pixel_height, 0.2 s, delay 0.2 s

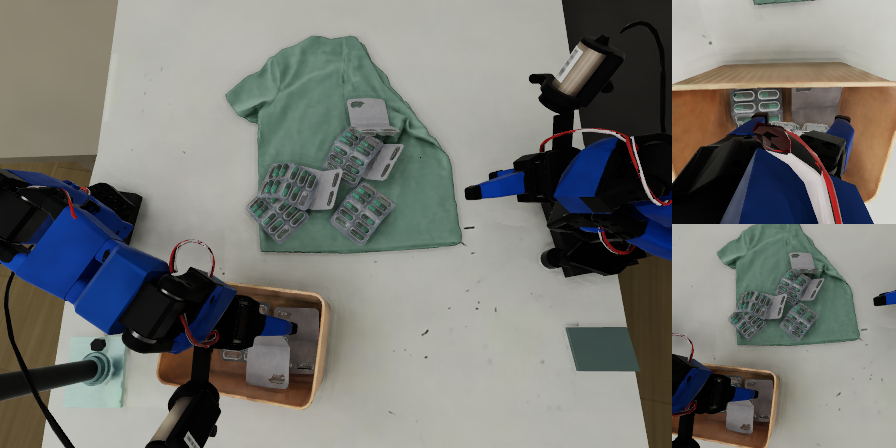R 151 426 154, -51 82 25, 85 43 32, 114. L -124 421 -8, 9 99 -6, 99 -10 -11, 56. Camera 498, -7 97 24, 100 7 0

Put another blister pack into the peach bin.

L248325064500500500516
